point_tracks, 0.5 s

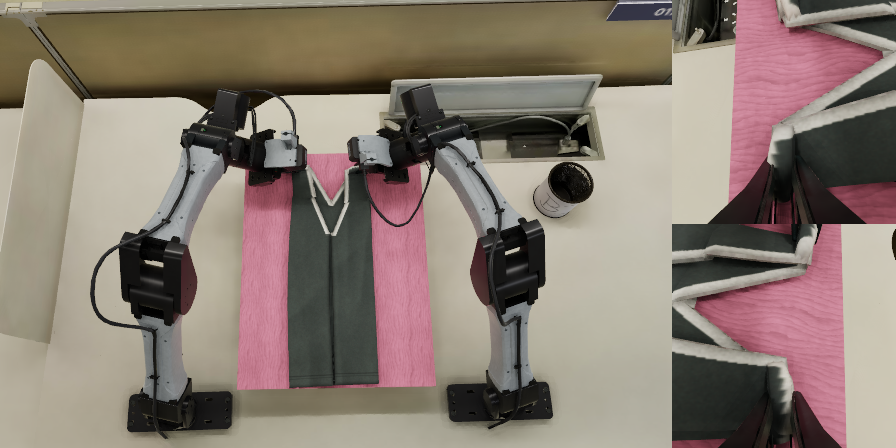R 51 -113 1087, -71 19 68, -13 -98 14, 12. L -85 -116 1090, 69 11 72, 0 99 -15, 12. Camera 1126, 0 -31 -95
0: (409.3, 151.0, 1.006)
1: (362.7, 175.7, 1.085)
2: (360.5, 160.4, 1.090)
10: (245.7, 154.0, 1.004)
11: (293.6, 173.9, 1.088)
12: (293.9, 158.7, 1.092)

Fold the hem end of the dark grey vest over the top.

0: (424.1, 169.2, 0.916)
1: (370.3, 165.9, 0.999)
2: (370.3, 155.2, 0.993)
10: (235.8, 171.4, 0.909)
11: (290.1, 165.7, 0.993)
12: (289.7, 154.9, 0.987)
